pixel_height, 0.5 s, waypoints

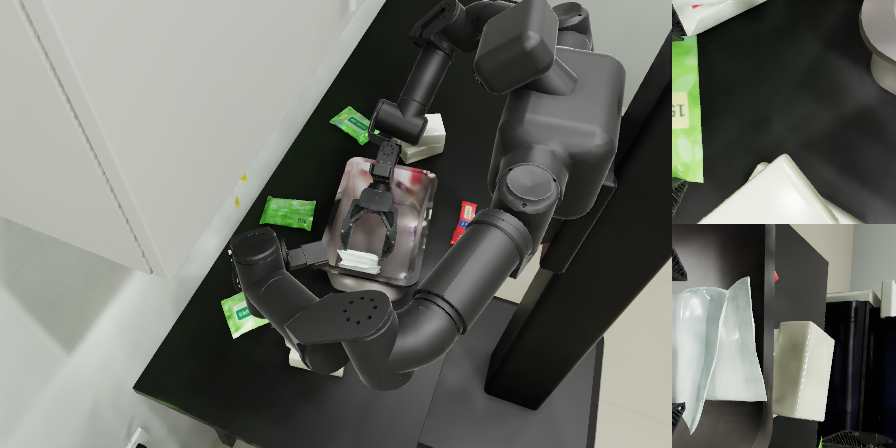R 65 1075 710, -23 45 -86, -97 -1 25, 80. L -133 1060 581, -1 99 16, 31 15 -94, 89. Camera 1167, 1 80 60, 100 -1 0

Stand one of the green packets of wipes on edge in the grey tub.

R367211150500499500501 L320224217533469457478
